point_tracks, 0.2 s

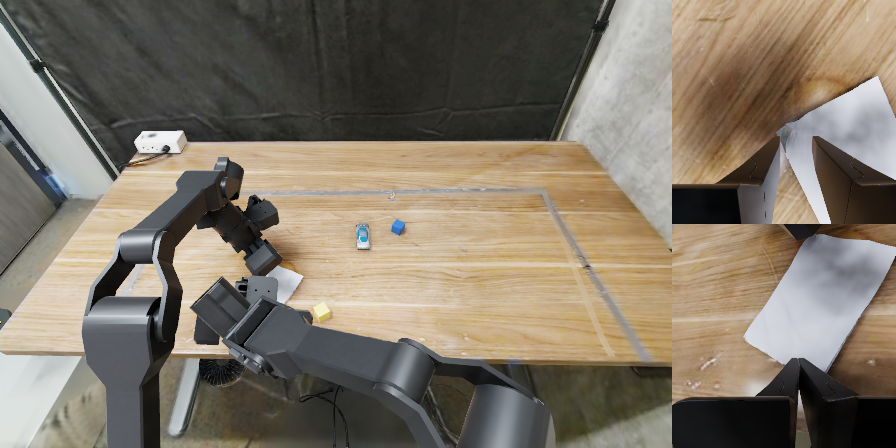R -154 177 633, -28 7 96, 95 14 27, 0. L -161 71 746, 29 53 80, 60 55 -58, 20. Camera 635, -2 -69 -72
0: (257.4, 333.8, 0.519)
1: (248.2, 318.3, 0.631)
2: (259.1, 319.0, 0.636)
10: (234.0, 227.8, 0.650)
11: (267.2, 261.7, 0.734)
12: (258.4, 250.6, 0.758)

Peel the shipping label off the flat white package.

0: (257.5, 333.7, 0.519)
1: (248.2, 318.3, 0.631)
2: (259.1, 319.0, 0.636)
10: (234.3, 228.1, 0.653)
11: (267.5, 261.9, 0.737)
12: (258.5, 250.7, 0.761)
